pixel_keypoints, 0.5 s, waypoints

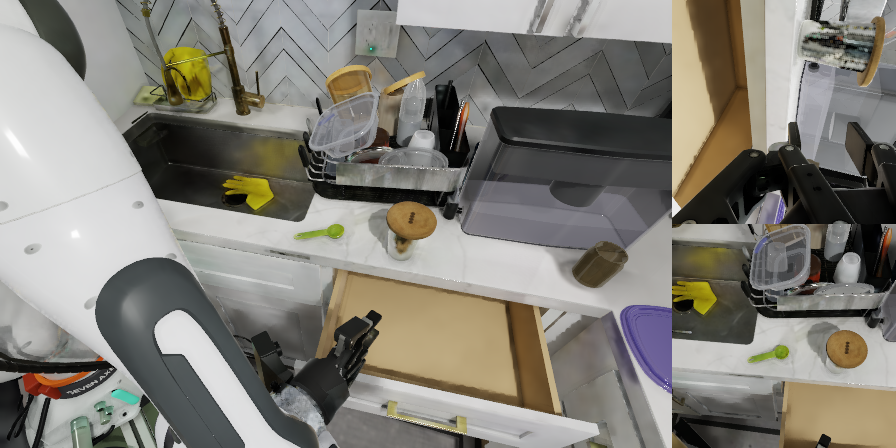R 60 172 543, 61 -43 67, 3 -83 -56, 38. Camera 782, 0 -68 -73

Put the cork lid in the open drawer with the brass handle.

R518626590550561561554534553
